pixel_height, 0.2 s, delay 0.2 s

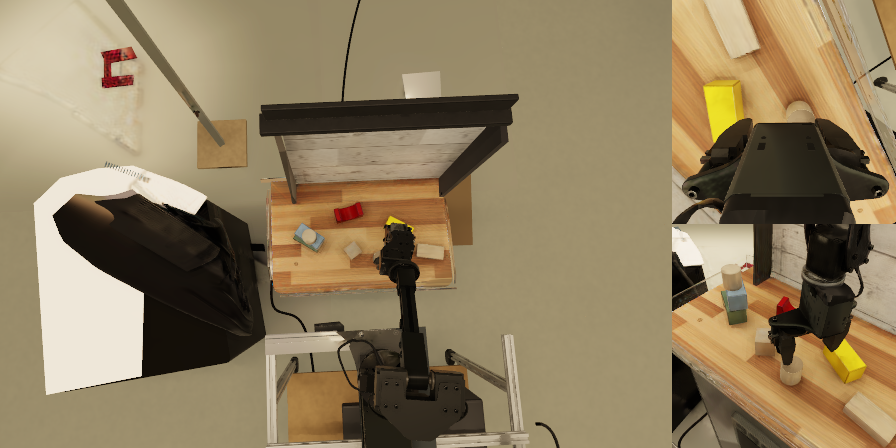R 108 846 82, -1 100 -1, -46 -1 -89, 51. Camera 910, 0 99 16, 100 0 0

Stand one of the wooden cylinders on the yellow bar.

R383254059501498499501
